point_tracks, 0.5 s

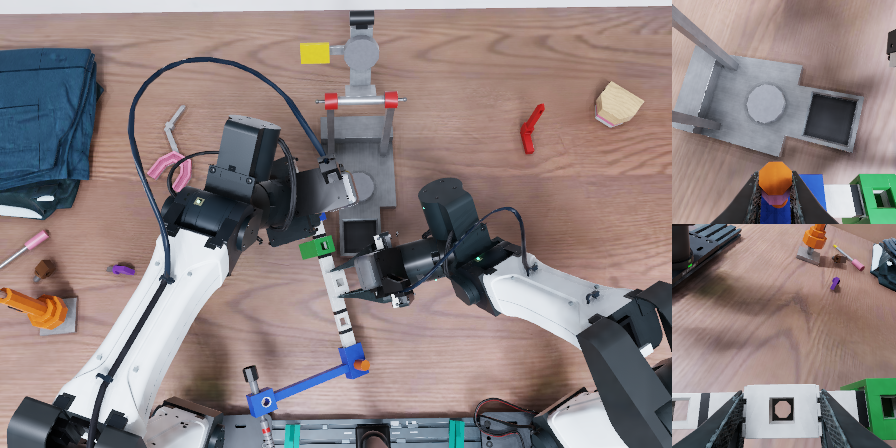R 9 81 795, -93 27 25, -27 -96 3, 34. L -25 -36 774, 51 -11 85, 28 96 -4, 13. Camera 891, 0 -33 -94
0: (425.0, 260.1, 0.764)
1: (347.4, 300.2, 0.794)
2: (337.1, 263.1, 0.795)
10: (263.4, 204.5, 0.672)
11: (321.4, 209.3, 0.773)
12: (314.7, 186.0, 0.775)

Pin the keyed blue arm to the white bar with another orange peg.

0: (425.6, 260.5, 0.765)
1: (344.9, 288.9, 0.795)
2: (341.1, 275.1, 0.796)
10: (261.2, 207.3, 0.683)
11: (319.5, 209.3, 0.783)
12: (314.7, 190.8, 0.784)
